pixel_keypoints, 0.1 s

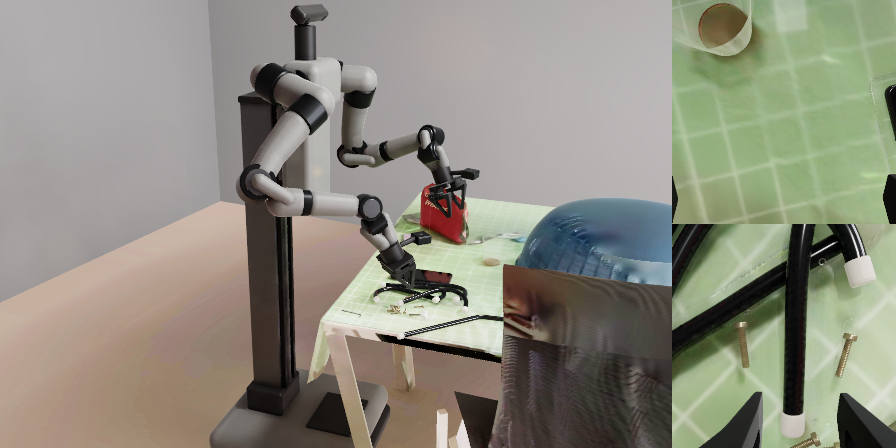R 188 154 1757, 42 78 47, 39 31 -87, 31. L 358 -43 1999, 34 93 9, -56 28 -78, 89. Base. Camera 813, 0 -94 -34

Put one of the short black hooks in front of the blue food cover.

R557549507571594505578603509 L605423500 B500500500
